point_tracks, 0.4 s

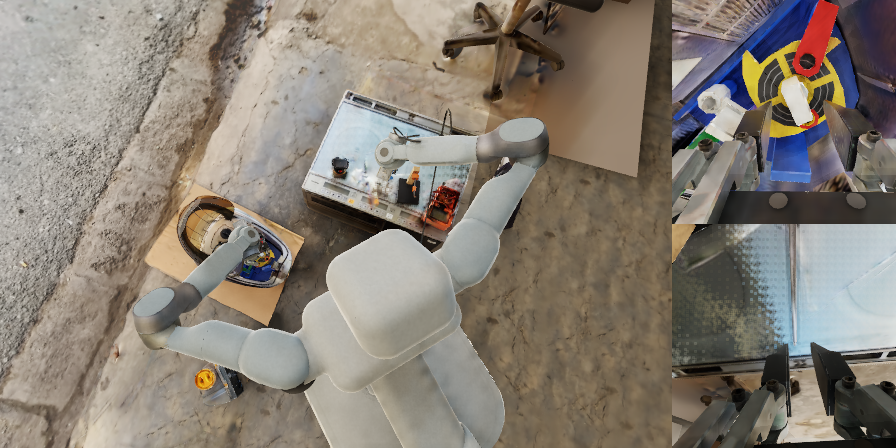R 230 -276 1356, 23 -24 94, -90 -42 11, 18. L -293 120 1428, -2 23 97, 89 -45 12, 38. Camera 1531, 0 -27 -96
0: (395.3, 151.8, 1.242)
1: (402.3, 152.1, 1.353)
2: (393.0, 148.1, 1.358)
10: (255.4, 249.6, 1.311)
11: (268.3, 251.2, 1.432)
12: (254.8, 258.0, 1.424)

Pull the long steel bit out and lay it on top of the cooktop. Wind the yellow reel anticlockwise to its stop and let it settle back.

0: (395.3, 151.8, 1.242)
1: (402.3, 152.1, 1.354)
2: (392.9, 148.1, 1.358)
10: (254.6, 247.8, 1.312)
11: (268.8, 254.2, 1.428)
12: (253.8, 253.6, 1.429)
